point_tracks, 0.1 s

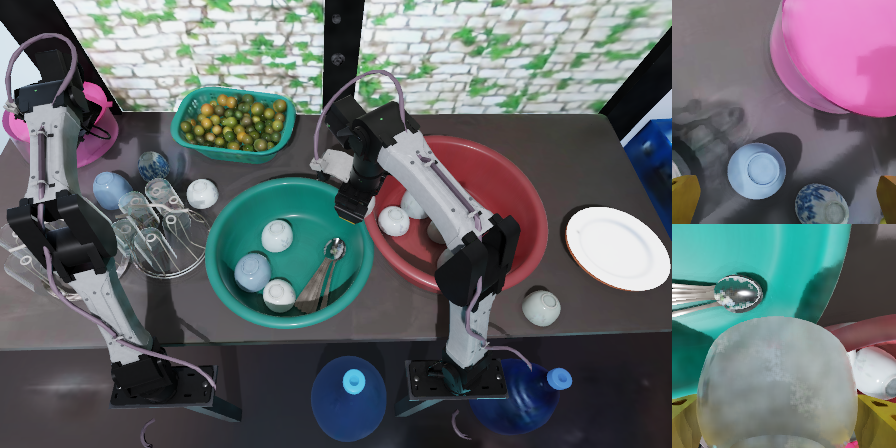R 48 -54 810, -7 37 93, 44 -82 36, 73. L -588 -196 861, -60 8 80, 27 -92 29, 93. Camera 891, 2 -50 -86
0: (367.6, 168.9, 0.699)
1: (349.5, 216.2, 0.793)
2: (368.2, 180.5, 0.826)
10: (71.9, 119.0, 0.765)
11: (80.3, 113.6, 0.878)
12: (56.4, 157.4, 0.845)

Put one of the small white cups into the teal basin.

0: (348.5, 167.7, 0.699)
1: (346.8, 209.0, 0.802)
2: (344.0, 178.1, 0.823)
10: (71.9, 119.0, 0.766)
11: (80.5, 113.5, 0.878)
12: (56.3, 157.6, 0.845)
